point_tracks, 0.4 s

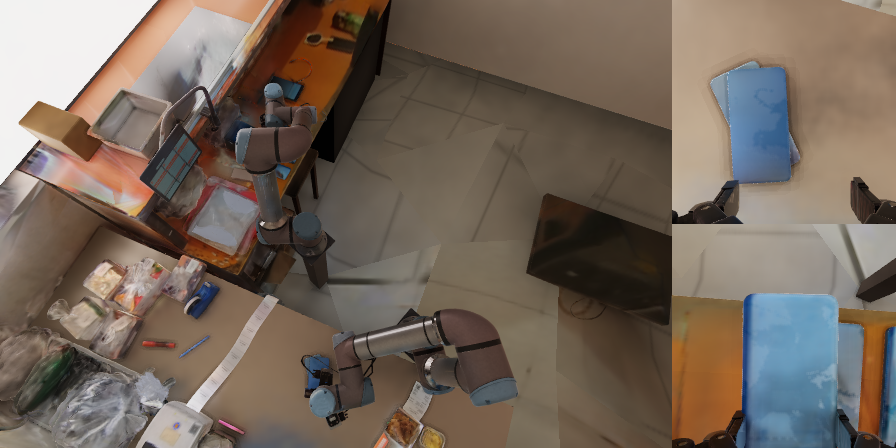R -265 -455 1796, 0 36 93, -36 87 -34, 70. L -37 628 1314, 1 36 93, 99 10 -5, 88. Camera 1608, 0 -36 -93
0: (280.1, 119.1, 1.684)
1: (287.3, 127.4, 1.811)
2: (280.0, 141.3, 1.781)
10: (324.8, 396.4, 1.202)
11: (340.5, 395.2, 1.311)
12: (311.7, 391.5, 1.316)

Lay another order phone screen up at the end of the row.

0: (283.8, 116.7, 1.740)
1: (290.2, 126.2, 1.863)
2: (283.8, 136.8, 1.839)
10: (314.4, 390.8, 1.247)
11: (330.5, 389.4, 1.358)
12: (302.5, 387.2, 1.361)
